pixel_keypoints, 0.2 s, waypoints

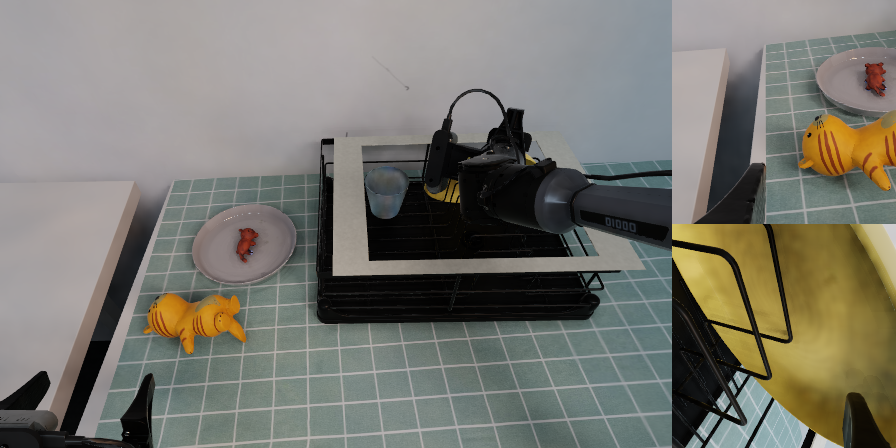R 258 -108 612, 45 -31 84, 11 -91 -40, 31. L -256 171 424, -4 -49 87, 100 6 7, 100. Camera 577, -4 -67 -74

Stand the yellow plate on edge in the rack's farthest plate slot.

R658402520662402516671358518 L185896500
